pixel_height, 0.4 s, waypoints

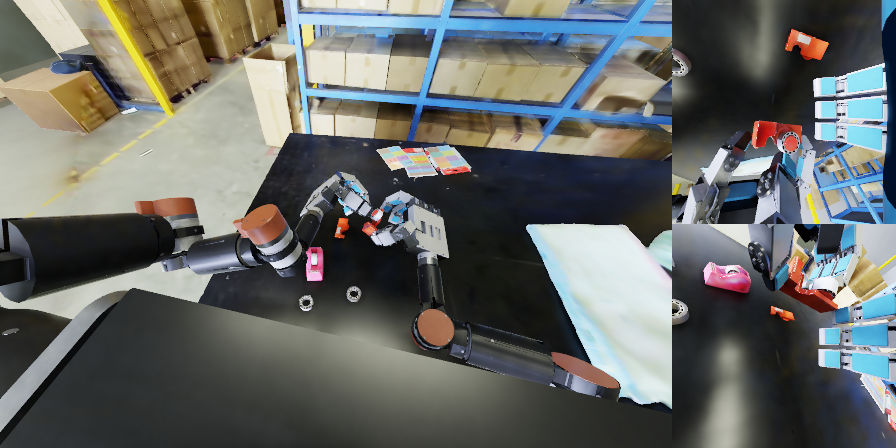R 129 504 384, -51 82 27, -61 -12 -79, 67, tips -99 -51 144, -129 -154 145, -84 -144 139, -56 -159 135. L 80 468 430, 74 65 -18, -16 43 89, 45, tips -101 62 138, -102 120 137, -76 137 136, -46 147 130. Base. Head 12 52. Camera 650, -1 78 62, 100 1 0

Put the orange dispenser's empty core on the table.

R382228146500500500498t500500500i500500500m500500500r500500500 L374215162500499499502t500500500i500500500m500500500r500500500 B500500500 E499500
